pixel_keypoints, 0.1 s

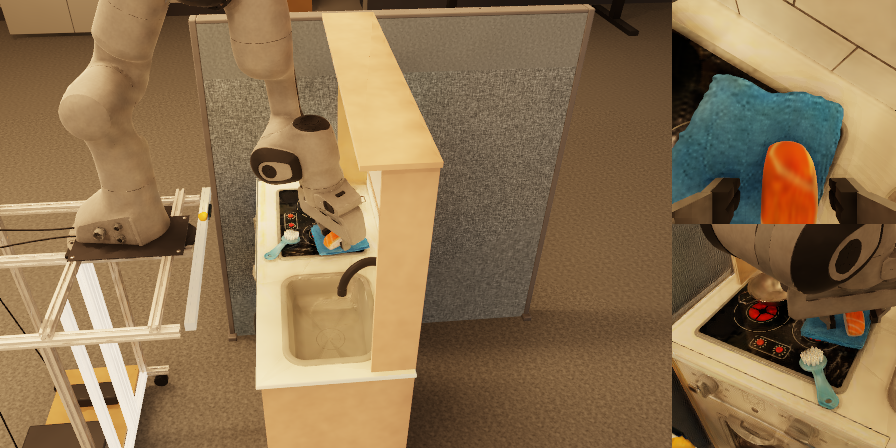R -1 30 1327, 17 80 58, 58 39 -71, 58. Camera 843, 0 -80 -60

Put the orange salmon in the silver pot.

R491452499490508501512531497
